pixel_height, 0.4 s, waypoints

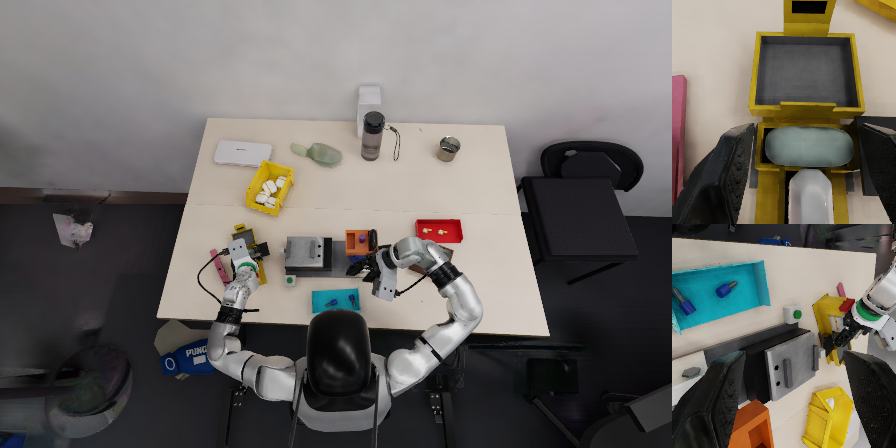R 41 837 232, -67 72 -17, -74 -67 9, 56. L -303 1007 364, -25 61 75, 94 -1 33, 59. Camera 1058, -1 91 41, 100 2 0

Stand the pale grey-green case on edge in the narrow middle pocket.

R361287229495499496501 L246253073500502503499
